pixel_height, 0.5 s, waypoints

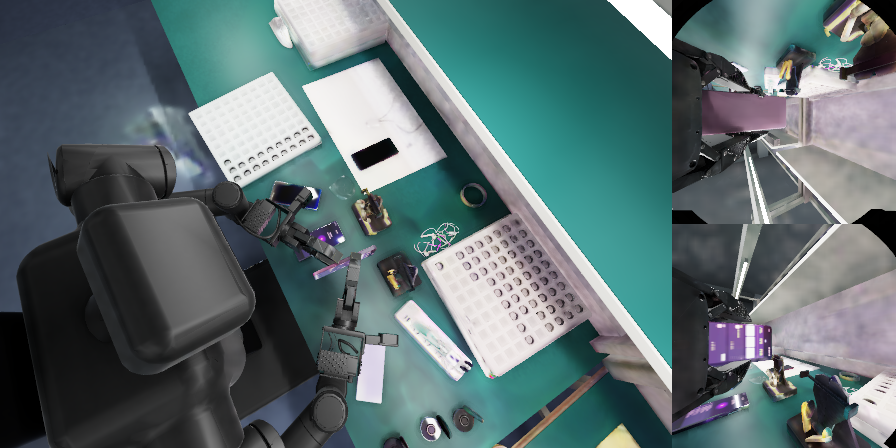R 55 739 147, 17 0 99, 0 100 0, 74. L 20 736 131, 87 0 -50, 0 -100 1, 86. Camera 926, 1 95 30, 100 -1 0

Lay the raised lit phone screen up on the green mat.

R355269144445500475487 L317237155541513506507
